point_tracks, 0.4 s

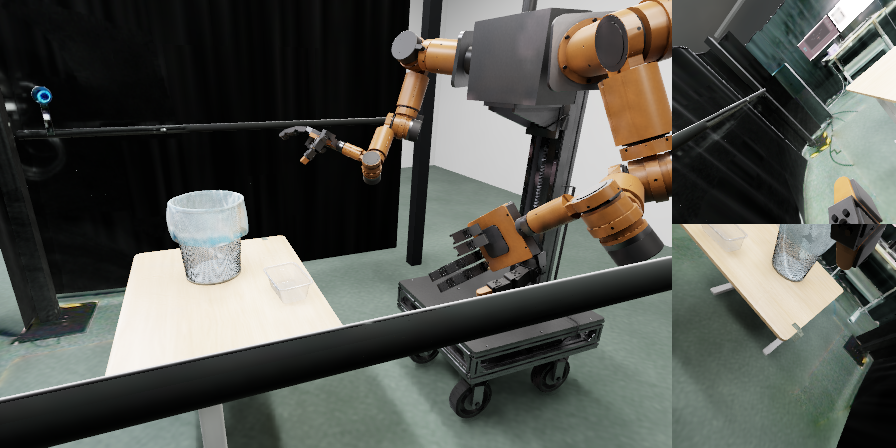R -155 -292 1743, -61 79 -9, 48 27 -83, 150, tips -94 -46 167, -184 -207 115, -160 -231 112, -38 -91 42, -19 -109 35. L 279 129 892, -74 53 -42, -59 -21 78, 151, tips -94 46 167, -183 207 115, -160 232 111, -37 91 43, -18 109 35. Base. Camera 659, 0 -94 -34
0: (317.1, 134.9, 1.754)
1: (292.5, 153.8, 1.814)
2: (308.5, 158.9, 1.672)
3: (-0.094, -0.046, 0.167)
4: (-0.184, -0.207, 0.115)
5: (-0.160, -0.231, 0.112)
6: (-0.038, -0.091, 0.042)
7: (-0.019, -0.109, 0.035)
10: (493.5, 252.3, 0.943)
11: (432.2, 270.9, 0.958)
12: (497.3, 296.0, 0.825)
13: (-0.094, 0.046, 0.167)
14: (-0.183, 0.207, 0.115)
15: (-0.160, 0.232, 0.111)
16: (-0.037, 0.091, 0.043)
17: (-0.018, 0.109, 0.035)
base: (0.000, 0.000, 0.000)

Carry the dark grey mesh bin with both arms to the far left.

0: (317.1, 134.9, 1.754)
1: (292.5, 153.8, 1.813)
2: (308.5, 158.9, 1.672)
4: (-0.184, -0.206, 0.116)
7: (-0.019, -0.109, 0.034)
15: (-0.159, 0.232, 0.111)
16: (-0.037, 0.091, 0.042)
17: (-0.019, 0.109, 0.035)
base: (0.019, -0.005, -0.004)
